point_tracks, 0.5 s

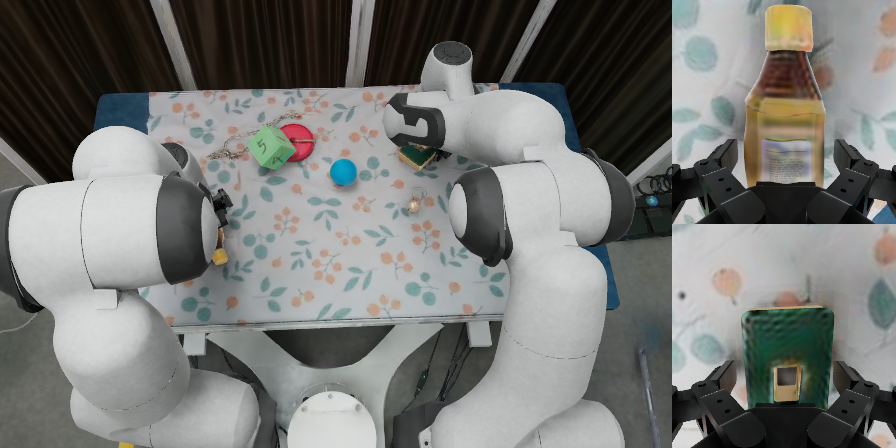R 206 -186 1274, -2 39 92, 72 65 -26, 85. L -295 -5 1182, -6 31 95, -88 44 -19, 85. Camera 1121, 2 -38 -92
0: (431.4, 117.5, 1.163)
1: (405.7, 132.9, 1.287)
2: (439.2, 159.6, 1.261)
10: (192.2, 203.1, 1.068)
11: (181.0, 232.4, 1.172)
12: (224.7, 211.5, 1.192)

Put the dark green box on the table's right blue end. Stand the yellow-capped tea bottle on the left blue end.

0: (432.1, 117.8, 1.163)
1: (406.6, 133.2, 1.287)
2: (440.0, 159.9, 1.260)
